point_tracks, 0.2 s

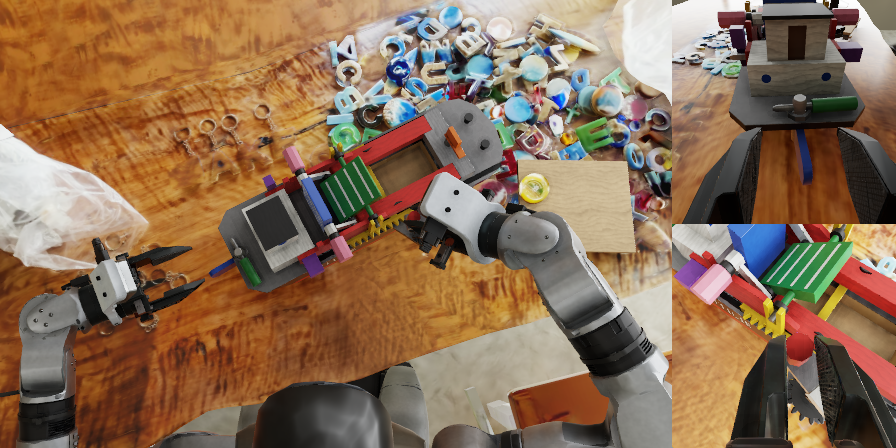R 94 -7 706, -66 -19 73, 45 -87 18, 14. L -184 55 748, 89 -35 29, 41 89 -19, 40. Camera 846, 0 -23 -97
0: (501.3, 238.4, 0.619)
1: (408.7, 230.3, 0.703)
2: (420.9, 205.5, 0.709)
10: (94.4, 304.5, 0.712)
11: (199.0, 289.1, 0.742)
12: (181.5, 246.0, 0.753)

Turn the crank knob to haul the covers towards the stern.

0: (505.6, 246.3, 0.617)
1: (415.0, 233.0, 0.703)
2: (422.1, 218.3, 0.707)
10: (94.6, 304.4, 0.713)
11: (199.1, 289.1, 0.742)
12: (181.7, 246.0, 0.753)
